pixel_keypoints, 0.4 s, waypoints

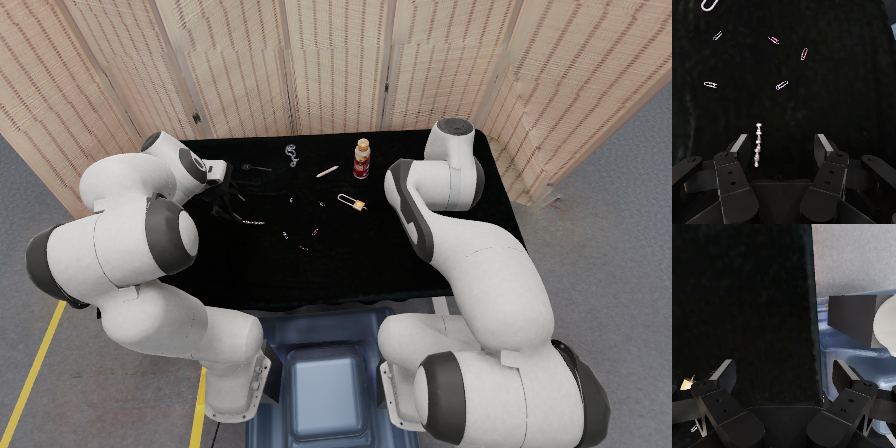R 234 -5 984, 2 56 83, -5 83 -56, 85. L -300 -47 1146, 43 46 77, -4 87 -49, 57. Camera 1131, 0 -51 -86

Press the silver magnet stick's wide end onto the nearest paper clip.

L376456603404495585408469580
